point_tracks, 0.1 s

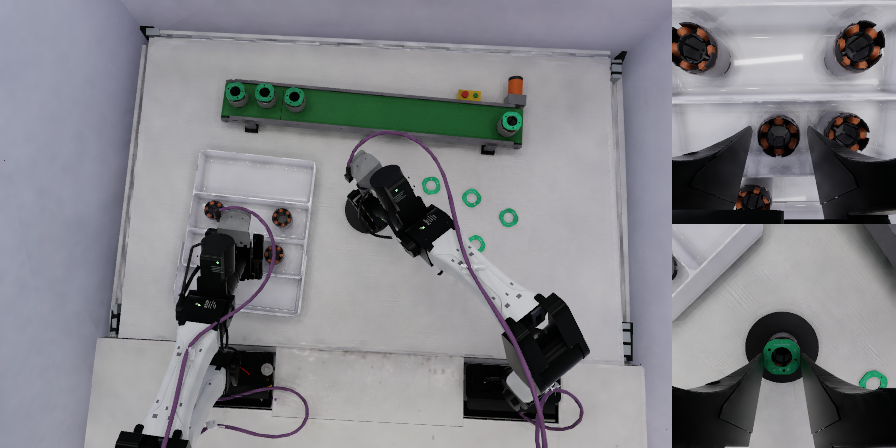R 71 -48 1014, -44 -34 83, 73 -68 11, 39. L -201 57 1025, 8 -51 85, 99 13 -2, 61. Camera 1064, 0 -15 -99
0: (400.7, 220.3, 0.914)
1: (359.4, 210.8, 1.010)
2: (379.5, 192.0, 1.017)
10: (227.4, 285.3, 0.922)
11: (261.6, 253.0, 1.024)
12: (224.3, 248.2, 1.026)

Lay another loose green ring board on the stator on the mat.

0: (400.9, 220.5, 0.914)
1: (356.8, 213.6, 1.009)
2: (382.4, 189.6, 1.017)
10: (227.4, 285.3, 0.922)
11: (261.6, 253.0, 1.024)
12: (224.2, 248.2, 1.026)
